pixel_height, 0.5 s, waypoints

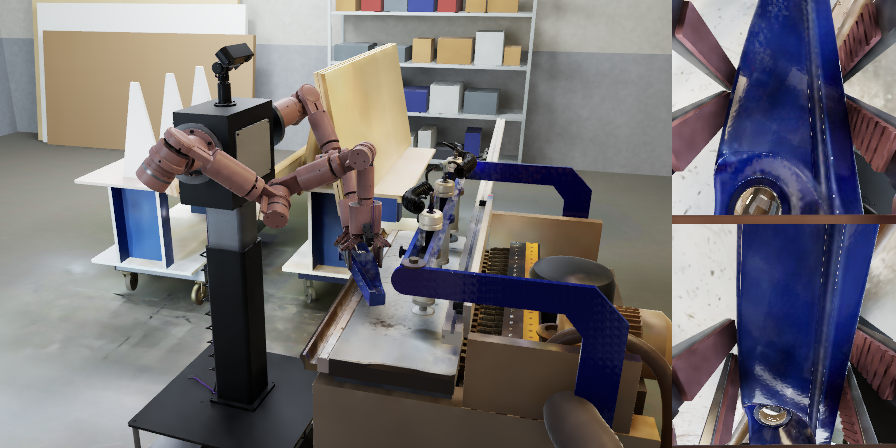R 80 740 1671, 1 100 -3, -98 0 -21, 80. L 74 735 1694, 13 78 -62, -98 0 -21, 79. Camera 806, 0 34 94, 100 0 0

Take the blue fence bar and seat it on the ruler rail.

R364268065500500501455 L363263070500500500459
